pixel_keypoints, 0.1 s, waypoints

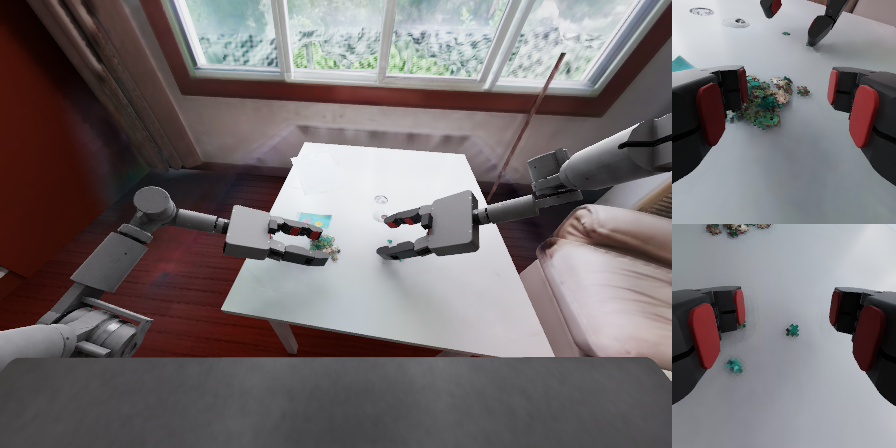R 177 49 801, -65 22 73, 30 -80 51, 106. L -54 70 769, 89 21 41, 18 65 -74, 106. Base. Camera 665, 0 -67 -75

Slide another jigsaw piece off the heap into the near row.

R584509493550543495556498494 L450522502487553502481514504 B500500500
